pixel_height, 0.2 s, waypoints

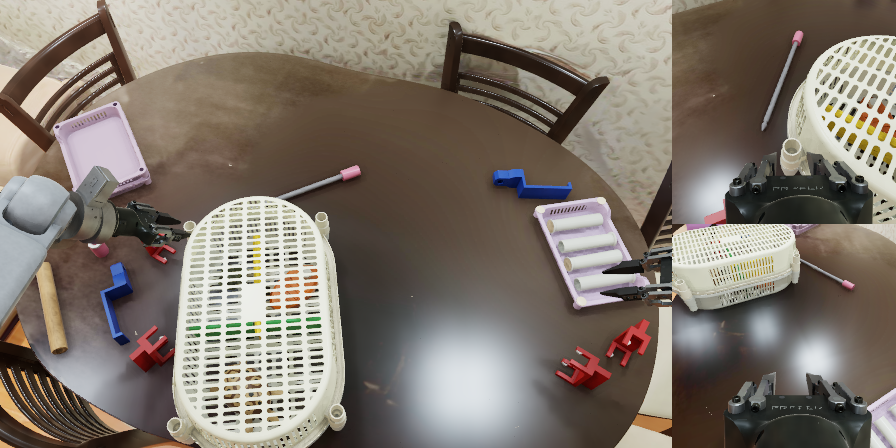R 436 762 365, -65 72 24, 34 -1 94, 37. L -302 879 538, 47 79 39, 65 -1 -76, 37. Camera 1026, 0 85 53, 100 0 0

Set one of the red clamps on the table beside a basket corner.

R609282264500500500501 L168225180501503503501
